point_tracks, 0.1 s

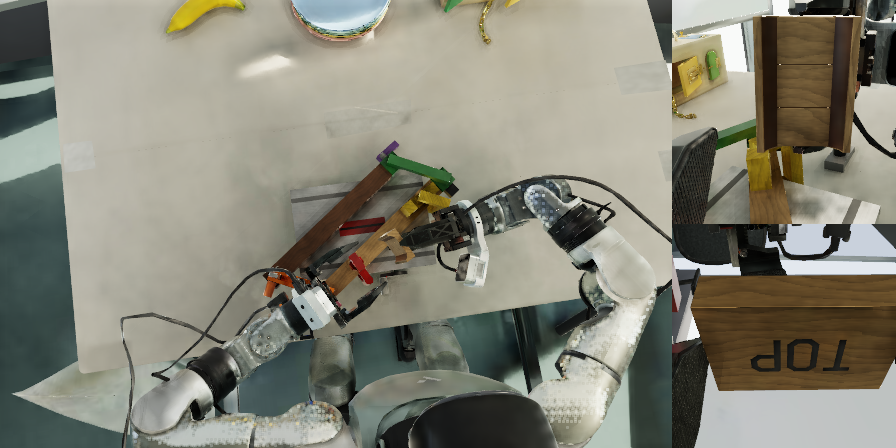R 91 26 639, -95 29 -13, 10 -13 -99, 64. L 43 62 638, 81 -58 0, 58 81 -5, 63. Camera 833, 0 -16 -99
0: (478.6, 217.3, 0.655)
1: (394.5, 244.9, 0.680)
2: (408.8, 239.6, 0.597)
10: (296.8, 317.9, 0.638)
11: (383.9, 292.3, 0.636)
12: (349.4, 244.0, 0.640)

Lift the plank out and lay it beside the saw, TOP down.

0: (479.2, 216.8, 0.654)
1: (398.1, 243.2, 0.659)
2: (405.5, 240.4, 0.616)
10: (300.0, 315.5, 0.637)
11: (387.4, 290.3, 0.635)
12: (352.3, 241.2, 0.640)
